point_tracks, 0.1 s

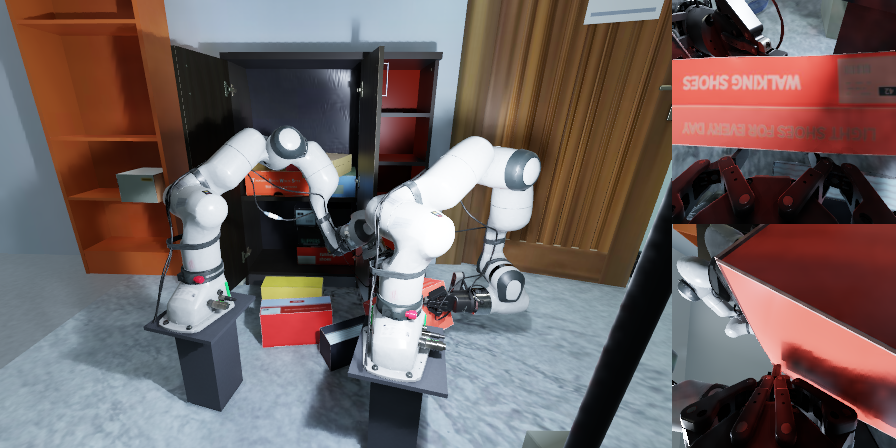R 282 264 1057, -100 1 2, 2 84 54, 0. L 223 279 1175, 38 92 -11, -85 30 -43, 89. Camera 921, 1 -94 -33
0: (454.4, 301.5, 1.055)
1: (419.2, 299.5, 1.051)
2: (418.5, 303.7, 1.062)
10: (382.5, 268.1, 1.187)
11: (383.7, 303.7, 1.151)
12: (405.8, 292.1, 1.198)

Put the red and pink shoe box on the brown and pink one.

0: (436.5, 294.6, 1.079)
1: (401.6, 291.2, 1.085)
2: (401.2, 295.4, 1.096)
10: (373.8, 258.3, 1.174)
11: (373.7, 293.8, 1.133)
12: (397.3, 283.8, 1.176)
